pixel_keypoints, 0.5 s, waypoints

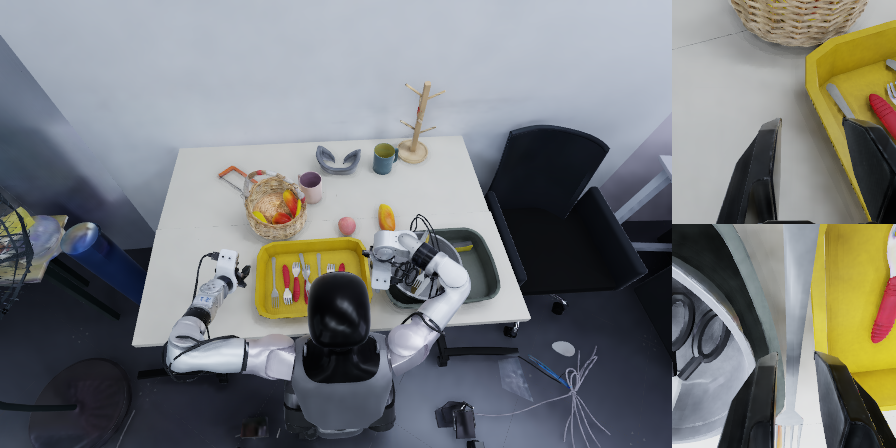R 124 129 1053, 0 48 87, -99 -10 5, 17. L -272 120 1061, 22 -34 91, 97 20 -15, 33. Camera 1071, 0 -55 -83

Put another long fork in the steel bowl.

R596542520591576510584571514 L388591500415564501401559499
